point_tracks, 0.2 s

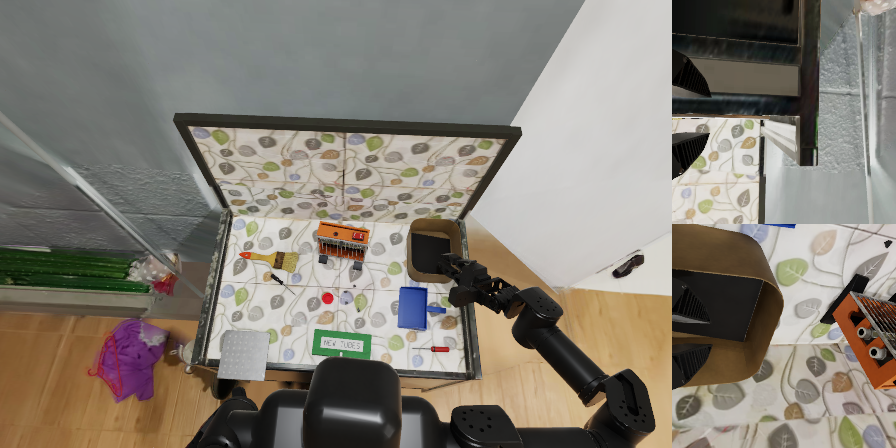R 337 114 1202, -46 -36 81, 4 -92 -39, 17. L -291 502 1157, -27 -86 43, 0 -45 -89, 30. Camera 1262, 0 -44 -90
0: (473.2, 279.0, 1.104)
1: (443.4, 266.0, 1.209)
2: (445.1, 255.4, 1.195)
10: (245.6, 435.5, 1.105)
11: (236.9, 391.1, 1.134)
12: (240.7, 392.0, 1.179)

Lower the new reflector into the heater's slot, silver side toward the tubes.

0: (473.2, 278.9, 1.104)
1: (443.4, 266.1, 1.209)
2: (445.1, 255.3, 1.195)
10: (245.8, 434.6, 1.106)
11: (236.9, 390.3, 1.135)
12: (240.7, 391.2, 1.180)
